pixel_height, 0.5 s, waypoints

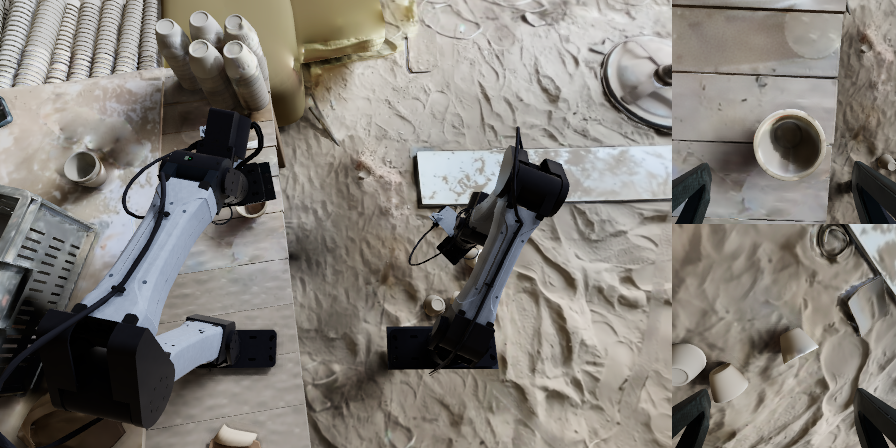R 356 1075 291, 20 97 14, 72 -24 65, 90. L -179 693 289, -7 94 32, 98 0 21, 89. Camera 1294, 0 95 30, 100 0 0

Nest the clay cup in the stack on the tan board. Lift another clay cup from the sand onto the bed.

R477252146479472512499 L240190601500500500499
